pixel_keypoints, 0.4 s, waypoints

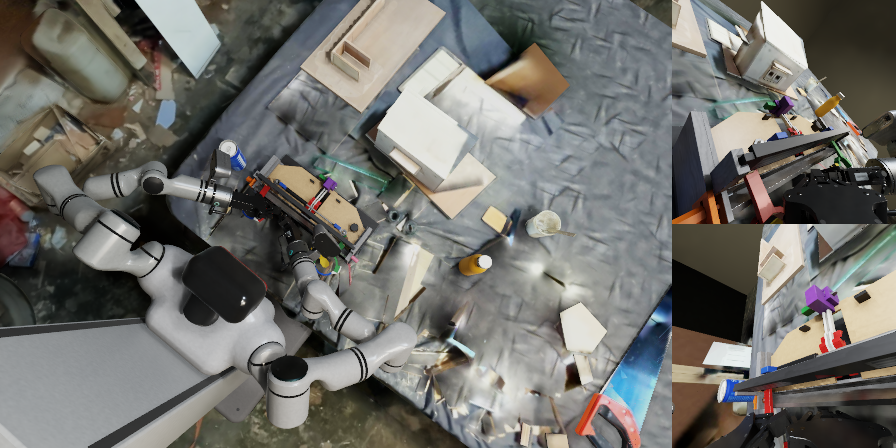R -141 -23 1267, -28 -63 72, 50 55 67, 0. L -161 -37 1222, 86 22 45, 22 63 -74, 0. Camera 1321, 0 -17 -98

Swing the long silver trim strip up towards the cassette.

R462526498451480498455486498 L399464500442483500441477500
